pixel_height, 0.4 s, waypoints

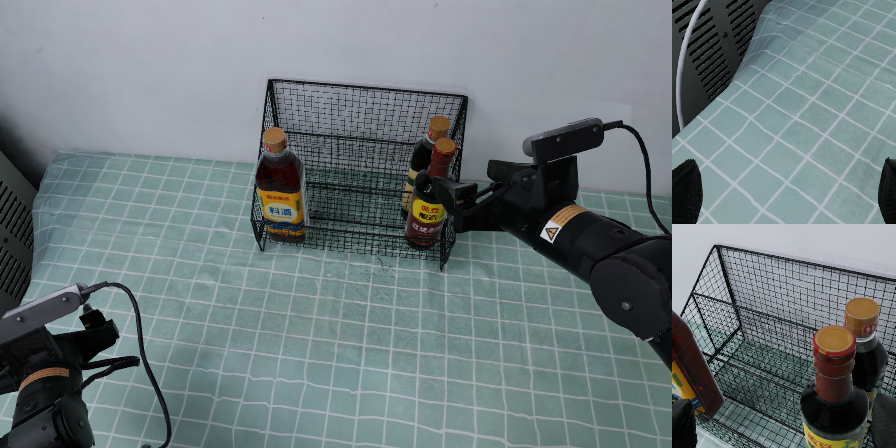R 158 422 341, -41 43 80, 91 11 40, 74. L -370 580 214, -46 54 70, 85 6 52, 75. Camera 780, 0 84 55, 100 0 0

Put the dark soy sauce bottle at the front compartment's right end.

R476174367505498493501 L057328201500500500501
